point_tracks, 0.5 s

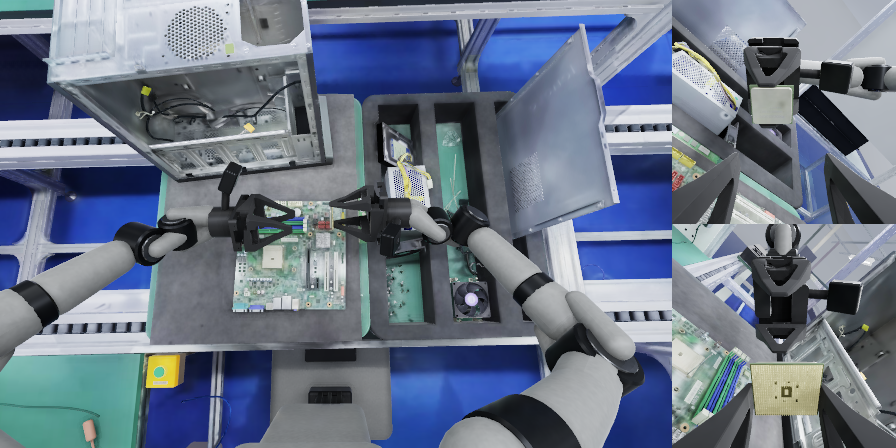R -1 -18 640, -100 2 1, -2 -85 -53, 39. L -89 -5 631, 100 -1 0, 1 52 -85, 53. Base. Camera 770, -1 -23 -97
0: (400.6, 213.0, 0.639)
1: (336.1, 227.6, 0.656)
2: (335.4, 199.9, 0.625)
10: (221.6, 222.0, 0.630)
11: (285.1, 232.3, 0.599)
12: (289.6, 211.7, 0.662)
base: (0.000, 0.000, 0.000)

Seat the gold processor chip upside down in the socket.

0: (392.6, 213.7, 0.632)
1: (327.4, 226.7, 0.648)
2: (326.6, 201.2, 0.618)
10: (222.6, 222.0, 0.629)
11: (286.2, 232.5, 0.598)
12: (290.7, 211.4, 0.661)
